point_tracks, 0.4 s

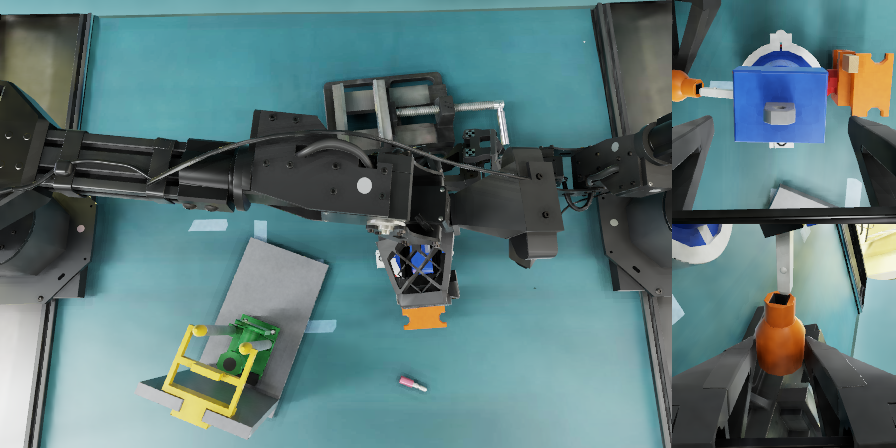R 114 -53 627, -95 4 32, -30 -52 -80, 25. L 102 20 513, 31 21 93, 7 97 -24, 76. Camera 673, -2 -23 -97
0: (511.2, 178.8, 0.588)
1: (420.6, 194.8, 0.645)
2: (415.6, 175.6, 0.609)
10: (409.7, 218.6, 0.401)
11: (431.4, 284.1, 0.501)
12: (421.8, 200.9, 0.524)

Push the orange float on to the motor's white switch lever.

0: (511.2, 178.7, 0.588)
1: (420.1, 192.3, 0.641)
2: (416.3, 178.0, 0.614)
10: (412.0, 225.7, 0.428)
11: (429.8, 286.3, 0.529)
12: (420.7, 206.6, 0.551)
